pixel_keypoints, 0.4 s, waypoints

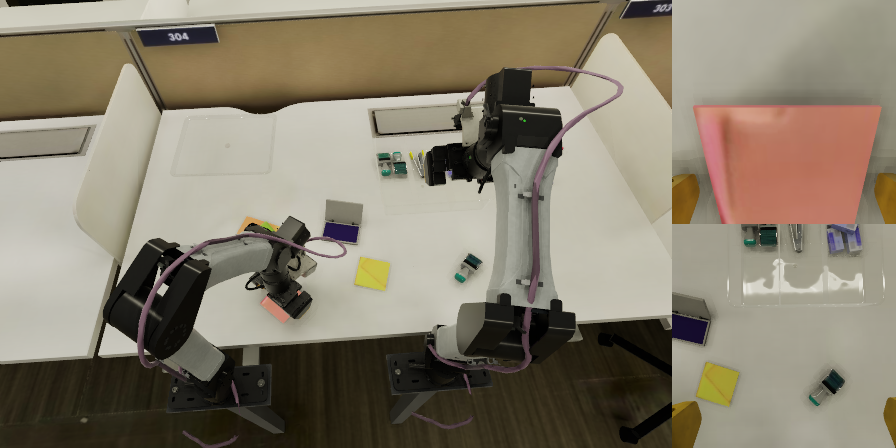R 233 -96 711, -1 7 100, 100 -8 2, 94. L -125 173 908, 2 55 84, 77 53 -36, 89. Camera 870, -2 -54 -84

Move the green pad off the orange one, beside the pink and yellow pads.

L437571478460627479427591475
